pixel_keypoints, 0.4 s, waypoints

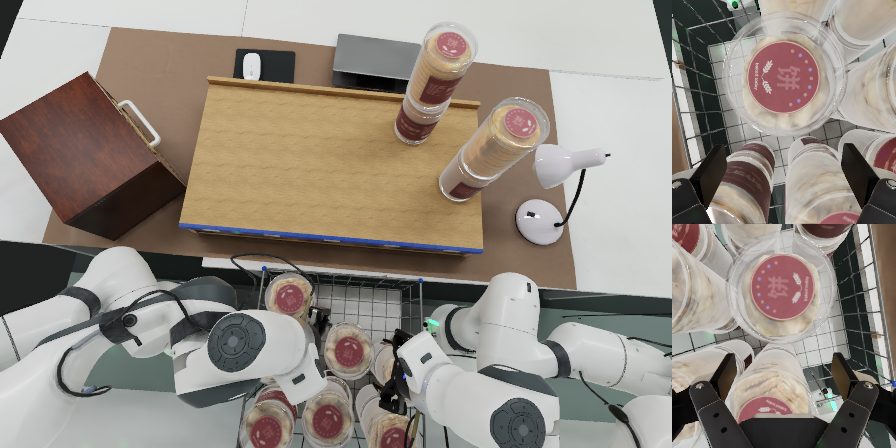R 98 299 704, -36 16 92, 28 -92 27, 88. L -30 262 706, 27 35 90, -28 92 -27, 87. Camera 970, 4 -27 -96

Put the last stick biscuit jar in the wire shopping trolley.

R566721572532740562544664561 L467675576479714565493640565
